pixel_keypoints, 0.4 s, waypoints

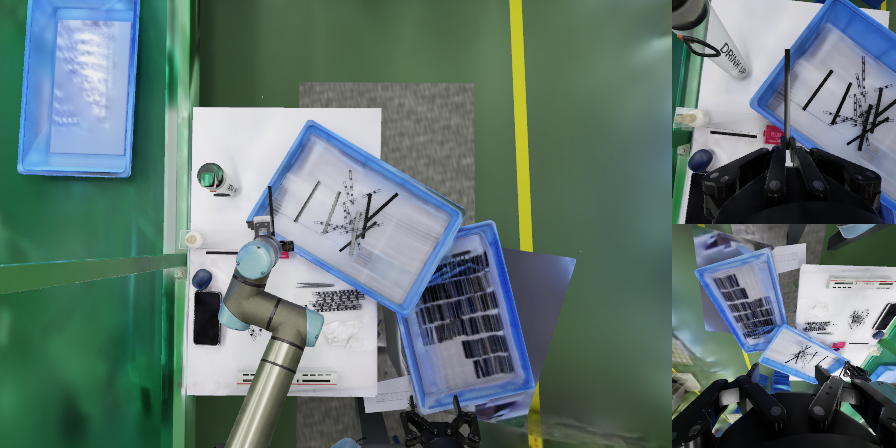R 202 365 874, 2 -45 90, -100 -2 1, 88. L -175 57 1167, -2 -7 100, 100 -8 1, 9. Camera 1323, 0 -4 -100

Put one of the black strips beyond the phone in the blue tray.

L452506563463501556458496556
